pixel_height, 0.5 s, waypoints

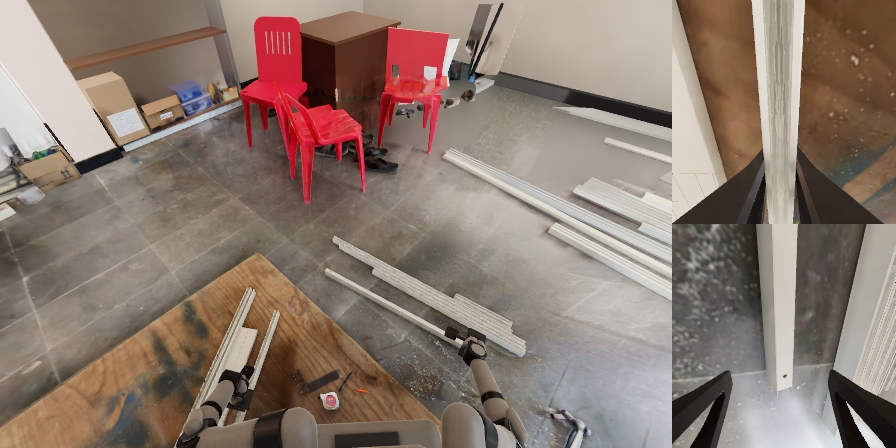R 525 1283 531, 21 92 32, 51 -38 77, 73. L -381 1294 324, 1 100 -3, 98 -1 -18, 18. Camera 1340, -2 71 70, 100 3 0

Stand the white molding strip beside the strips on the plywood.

R470347056500500500501 L243402049503499501482
